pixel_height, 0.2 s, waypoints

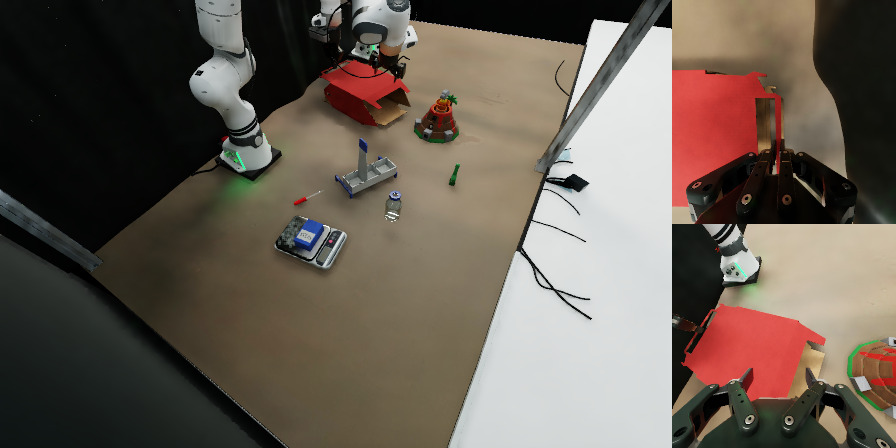R 171 585 1202, 3 87 50, 87 23 -44, 86. L -47 644 1467, 0 100 0, -66 0 75, 9. Camera 771, -5 80 60, 100 6 0

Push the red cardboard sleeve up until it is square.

R382077186501515508499 L329068126500482500491
